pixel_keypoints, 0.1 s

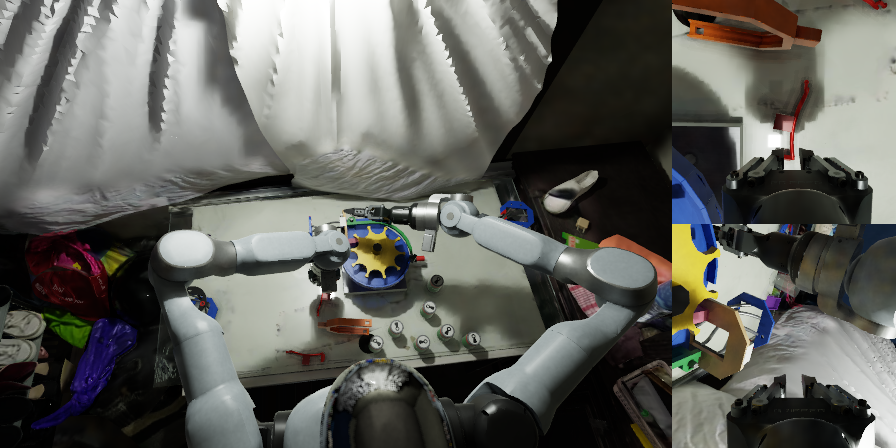R 34 -32 1085, -93 -7 36, -35 -11 -93, 18. L -40 190 1236, -6 44 90, -99 6 -10, 18. Camera 1230, 0 -46 -89

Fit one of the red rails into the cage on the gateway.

R555486500514484497511481504 L487575507479594507494593507
